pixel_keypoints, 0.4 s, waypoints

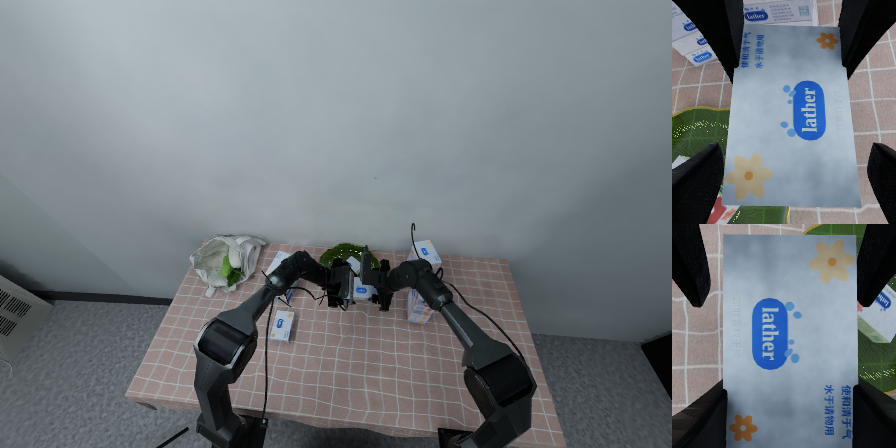R 112 199 851, -34 40 85, 9 -89 45, 55. L 48 197 856, 68 41 60, -11 87 -47, 78. Camera 962, 1 -65 -76

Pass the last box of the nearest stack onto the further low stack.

R556584500536606511537589489 L489579509516609520518582496
